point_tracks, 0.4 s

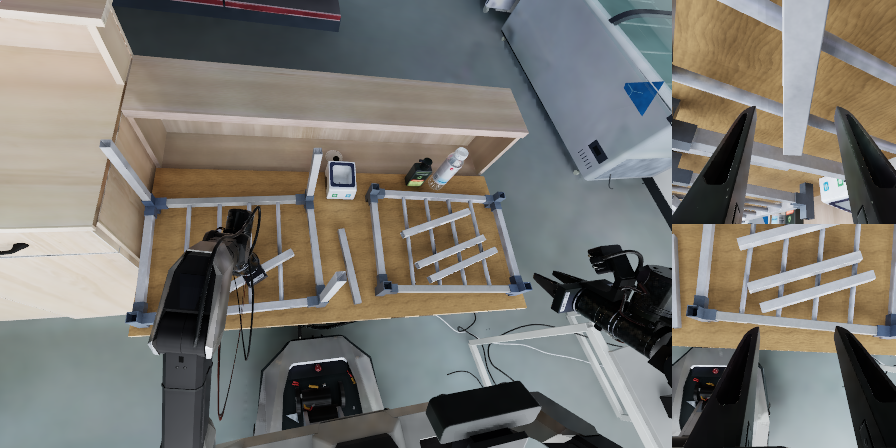R 417 103 617, -23 -34 91, 97 -6 23, 43. L -210 117 828, 4 29 96, -56 -78 26, 44. Camera 947, 18 -41 -89
0: (611.5, 313.3, 0.508)
1: (535.3, 278.0, 0.610)
2: (561.6, 274.9, 0.624)
10: (241.0, 260.2, 0.713)
11: (250.2, 258.5, 0.837)
12: (262.3, 278.6, 0.820)

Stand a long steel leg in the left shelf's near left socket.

0: (611.5, 313.1, 0.508)
1: (535.0, 277.9, 0.610)
2: (561.9, 274.9, 0.624)
10: (245.8, 261.5, 0.741)
11: (253.7, 259.4, 0.864)
12: (265.3, 279.1, 0.847)
